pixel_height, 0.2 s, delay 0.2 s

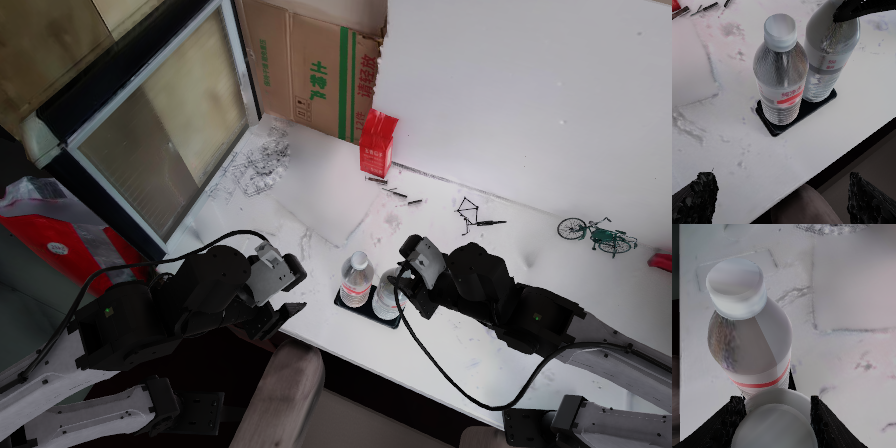R 122 635 241, -63 60 49, 62 0 79, 34. L -73 569 186, 61 69 39, 53 0 -85, 65. Camera 871, 1 88 48, 100 -1 0

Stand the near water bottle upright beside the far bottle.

R398274236500501500532 L289290302500500500501
